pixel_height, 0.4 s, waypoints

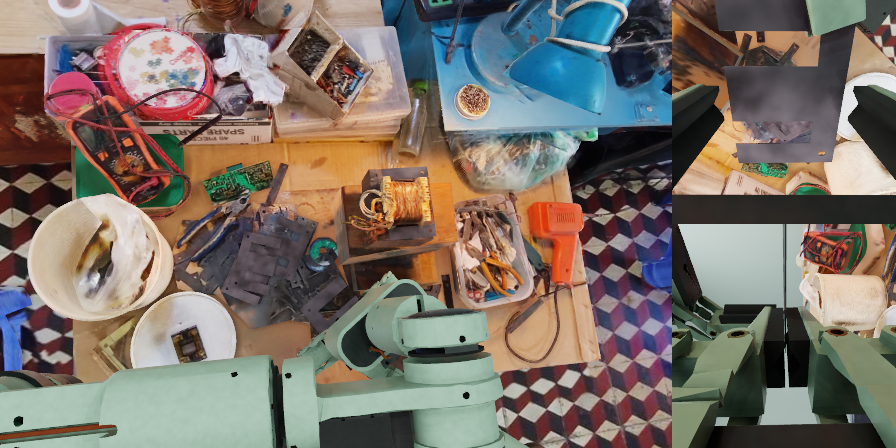R 128 639 -69, -85 0 53, -1 100 0, 2. L 108 633 -18, -2 100 -1, -76 -3 -65, 73. Camera 907, 15 97 17, 99 -15 0

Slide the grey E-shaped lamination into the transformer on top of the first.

R359361268500500500498 L347321292500500500502
